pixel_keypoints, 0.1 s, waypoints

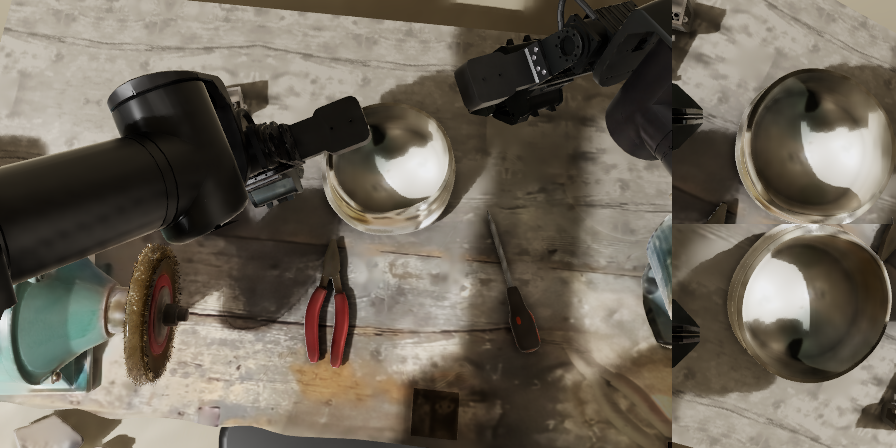R 189 -157 851, -36 14 92, -32 -95 2, 0. L -58 -70 824, 21 -4 98, 34 94 -3, 0. Camera 883, 0 -29 -96

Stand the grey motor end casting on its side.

R705270504648332503642310504 L424411506455429506451407506
